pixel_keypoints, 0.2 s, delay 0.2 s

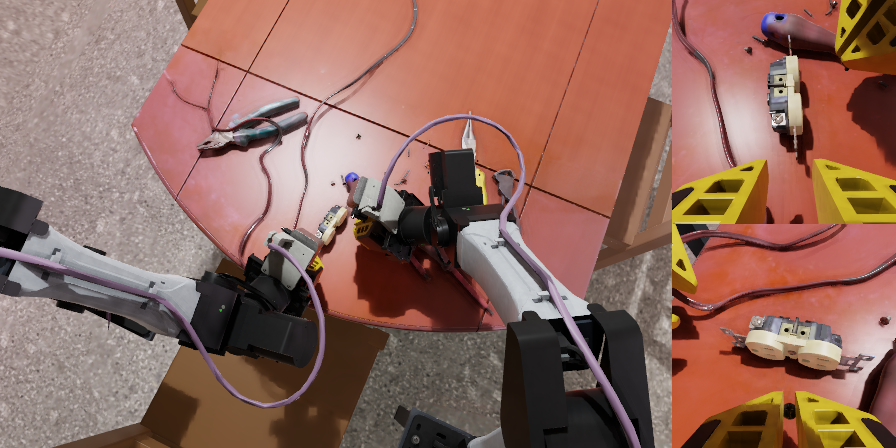R 40 6 767, -73 2 68, 30 -89 35, 6. L -48 51 748, 45 -48 75, 84 52 -17, 22. Camera 791, 0 -28 -96

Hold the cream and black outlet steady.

R589490491517497479519480475 L426621497480554492460536492
